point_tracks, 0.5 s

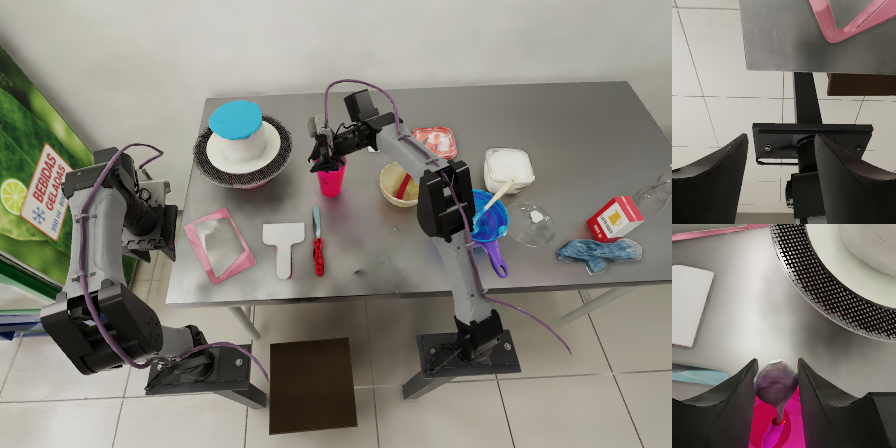R -63 -160 971, -91 30 29, -19 -92 34, 29. L -380 67 788, -1 40 92, 100 -6 4, 50. Camera 890, 0 -52 -86
0: (354.0, 147.9, 0.937)
1: (314.0, 172.0, 0.963)
2: (310.8, 156.0, 0.980)
10: (132.4, 234.0, 0.678)
11: (176.8, 253.9, 0.789)
12: (143.8, 256.0, 0.787)

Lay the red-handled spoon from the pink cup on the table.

0: (353.8, 146.7, 0.935)
1: (312.6, 165.7, 0.965)
2: (311.3, 159.2, 0.972)
10: (132.6, 233.9, 0.679)
11: (176.9, 253.8, 0.790)
12: (144.1, 255.9, 0.787)
